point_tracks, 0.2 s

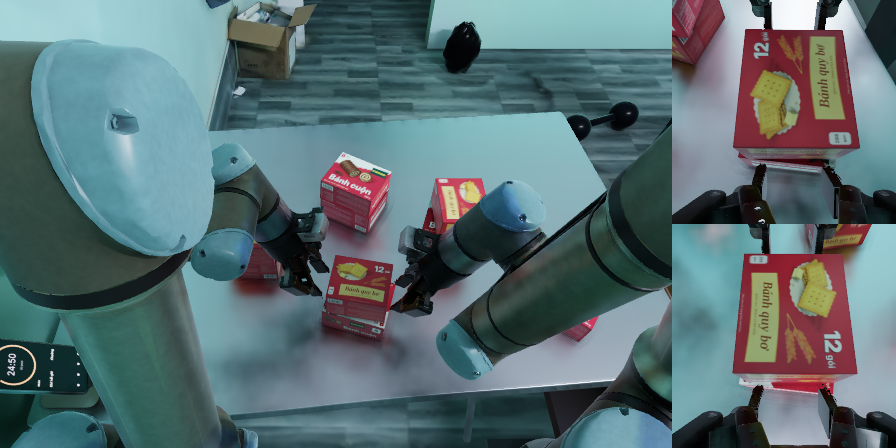R 118 130 897, -42 49 77, 19 -78 60, 48. L -33 105 916, 41 62 67, -19 78 -60, 48. Camera 884, 0 -61 -79
0: (438.8, 267.2, 0.805)
1: (398.7, 311.6, 0.877)
2: (402.8, 279.2, 0.918)
10: (287.0, 242.2, 0.836)
11: (314.2, 296.1, 0.895)
12: (321.8, 265.2, 0.936)

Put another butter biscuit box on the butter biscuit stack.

0: (433.4, 266.5, 0.806)
1: (393.8, 310.9, 0.878)
2: (398.2, 278.5, 0.919)
10: (291.7, 242.8, 0.835)
11: (318.4, 296.8, 0.895)
12: (325.9, 265.9, 0.935)
